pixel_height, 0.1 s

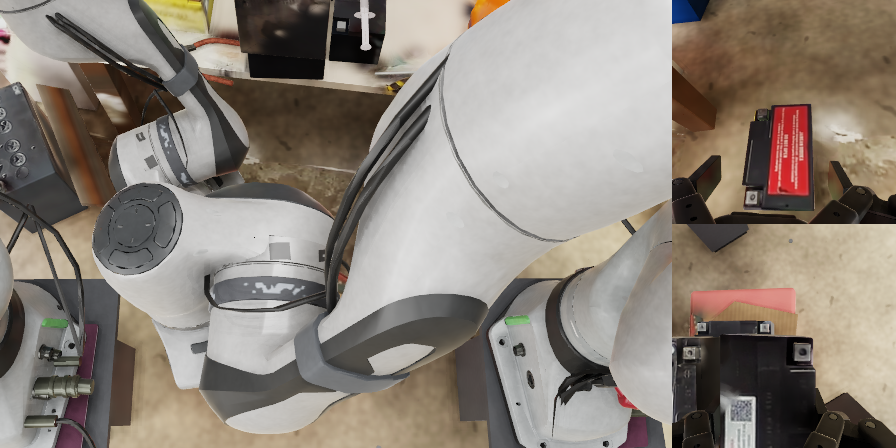R -60 790 107, 13 99 -7, -52 1 -85, 66. L -172 1102 442, -6 79 61, 98 15 -9, 88. Camera 1216, 7 95 29, 100 -7 0

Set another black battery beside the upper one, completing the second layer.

R247319411500499501460 L197164093502500499501
